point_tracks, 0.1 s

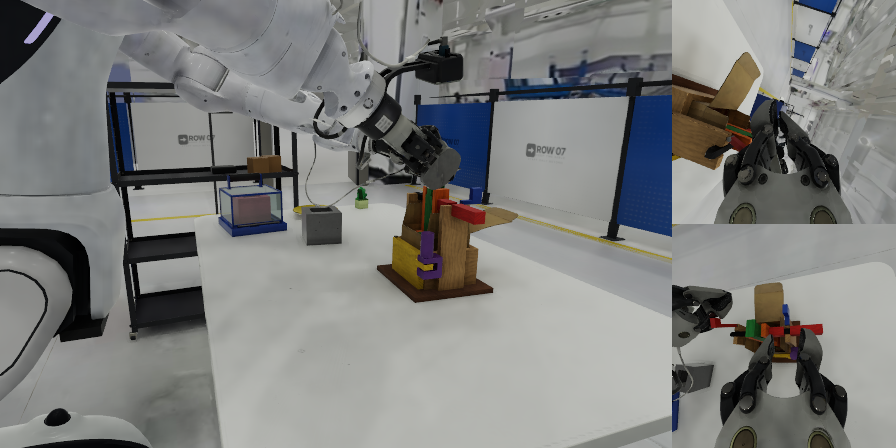R 147 -76 617, 74 49 45, 26 41 -87, 33. L 203 -103 750, 85 34 -41, 32 -94 -13, 0. Camera 267, 0 -97 -24
0: (381.1, 118.8, 0.563)
1: (431.9, 164.3, 0.640)
2: (449.7, 175.9, 0.594)
10: (391.4, 145.1, 0.799)
11: (456.5, 158.3, 0.748)
12: (452.4, 169.5, 0.751)

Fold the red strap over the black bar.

0: (385.4, 112.9, 0.583)
1: (435.7, 164.4, 0.651)
2: (454.6, 167.8, 0.605)
10: (380.2, 148.7, 0.793)
11: (444.8, 162.7, 0.743)
12: (440.6, 173.9, 0.745)
